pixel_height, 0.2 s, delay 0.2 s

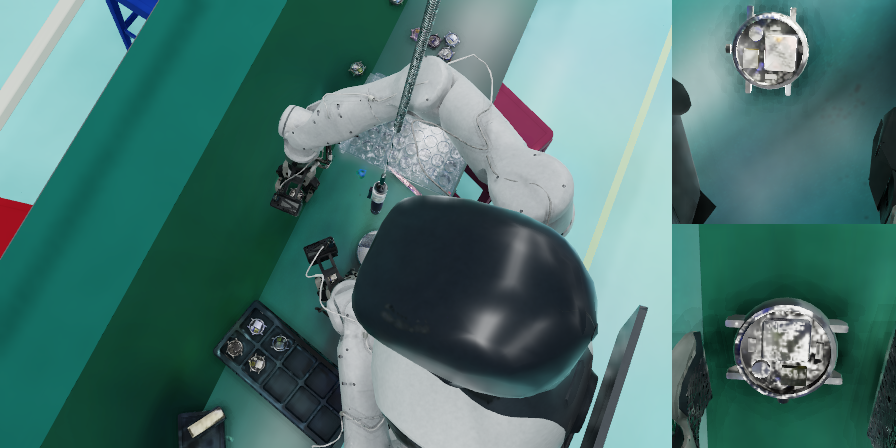R -102 1361 395, -15 93 -35, -92 0 39, 62. L 3 1308 170, -15 93 35, 92 0 40, 63. Camera 1372, 0 97 23, 100 0 0

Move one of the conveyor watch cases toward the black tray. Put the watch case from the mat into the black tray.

R295194011500500500499 L332274060500497500499
